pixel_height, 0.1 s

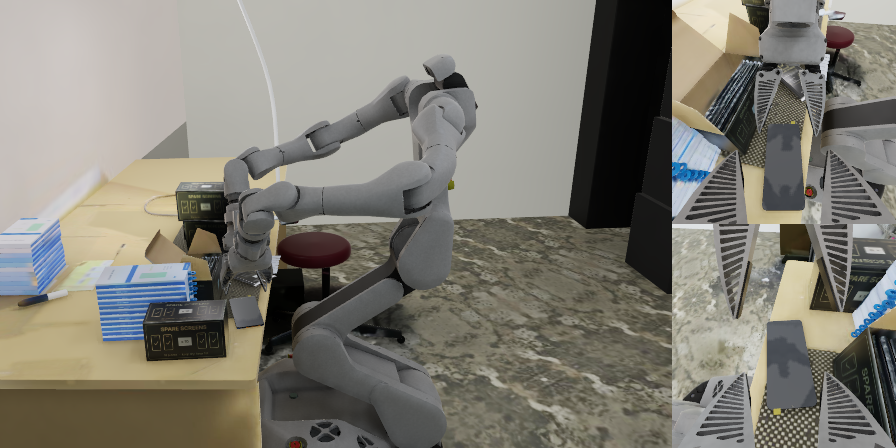R -246 774 1607, 12 81 -57, -98 0 -21, 95. L -234 717 1532, -18 78 59, 96 1 29, 107. Base. Camera 823, 0 34 94, 100 0 0

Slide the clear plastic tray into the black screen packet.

R246291045501498500501 L246281106500500500501 B500500500
